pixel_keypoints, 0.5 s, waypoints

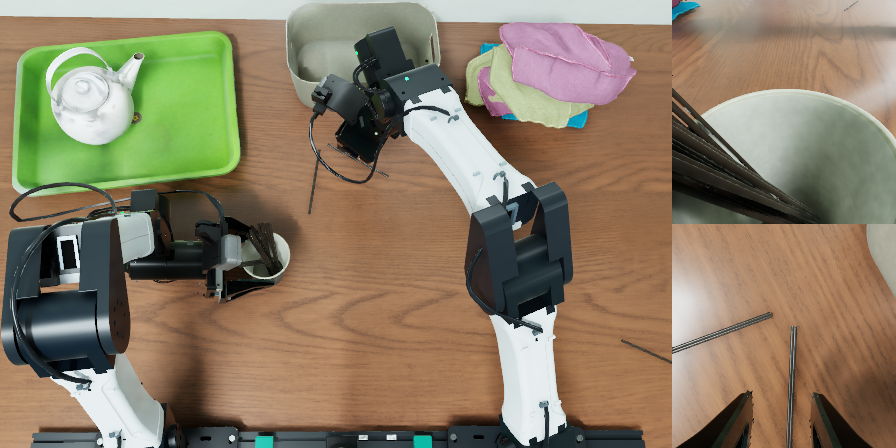R 20 -139 930, -39 11 92, 49 -82 30, 25. L -108 56 866, 96 2 27, 7 94 -32, 66. Camera 904, 3 -33 -94

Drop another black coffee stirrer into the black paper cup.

R539350544499394539515360540 L349555499430594500429518499
